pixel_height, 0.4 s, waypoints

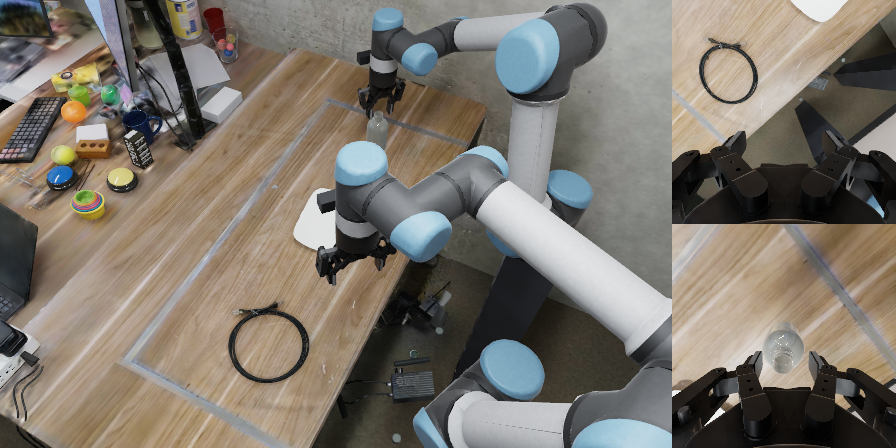R 135 1017 1236, 0 100 0, 93 0 37, 52. L 45 845 564, 1 100 0, 93 -1 36, 85. Camera 1162, 1 78 63, 100 -1 0

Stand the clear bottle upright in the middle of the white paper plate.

R379112143500500500496 L356273316
